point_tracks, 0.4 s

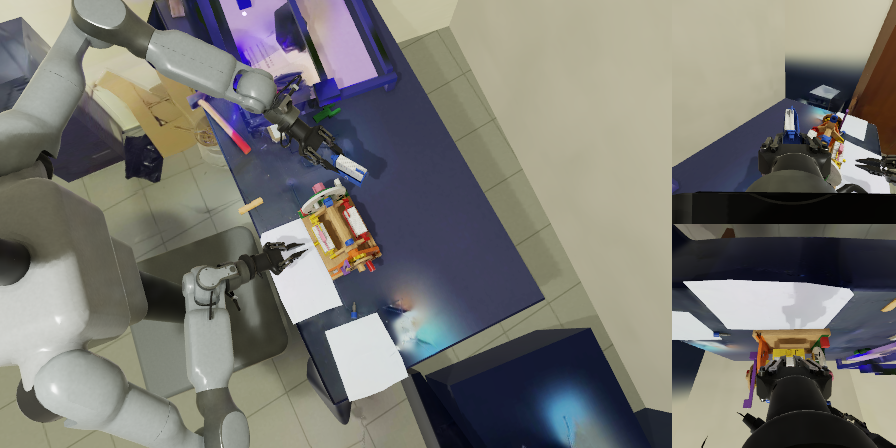R -93 68 1270, 77 -25 58, -45 -86 22, 19. L 13 -157 1186, 74 56 37, -51 83 -23, 40. Camera 1344, 0 -25 -97
0: (267.2, 260.6, 1.200)
1: (306.4, 253.8, 1.266)
2: (300.5, 242.0, 1.275)
10: (306.1, 136.3, 1.142)
11: (334.9, 173.9, 1.179)
12: (346.4, 155.9, 1.193)

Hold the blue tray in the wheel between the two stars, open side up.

0: (267.2, 260.6, 1.200)
1: (306.4, 253.7, 1.266)
2: (300.6, 242.0, 1.275)
10: (309.5, 143.3, 1.114)
11: (336.9, 181.5, 1.151)
12: (342.2, 176.2, 1.155)
